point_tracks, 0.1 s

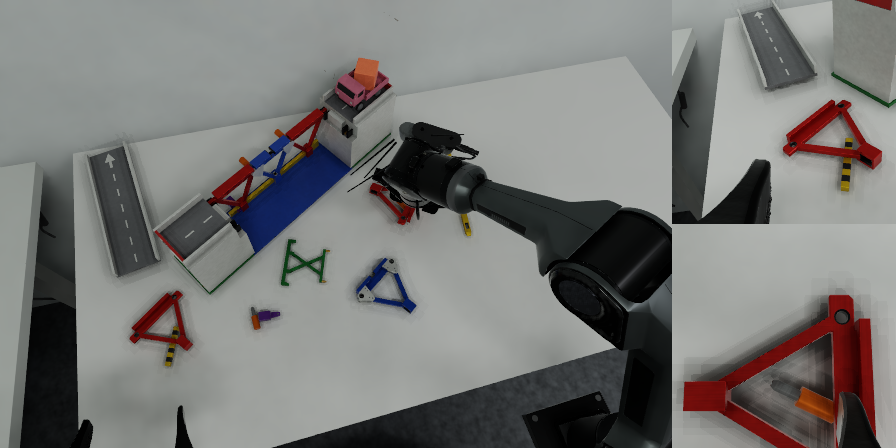R 144 -50 783, 21 9 97, 91 35 -23, 30. L -243 243 545, -19 -67 72, 98 -6 20, 100. Camera 740, 0 -43 -90
0: (416.6, 183.2, 0.666)
1: (405.5, 190.5, 0.788)
2: (432.8, 200.1, 0.777)
10: (119.2, 542.6, 0.459)
11: (186.1, 418.1, 0.557)
12: (79.8, 433.5, 0.533)

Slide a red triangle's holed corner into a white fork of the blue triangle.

0: (416.2, 179.5, 0.675)
1: (405.2, 187.4, 0.798)
2: (432.0, 196.7, 0.787)
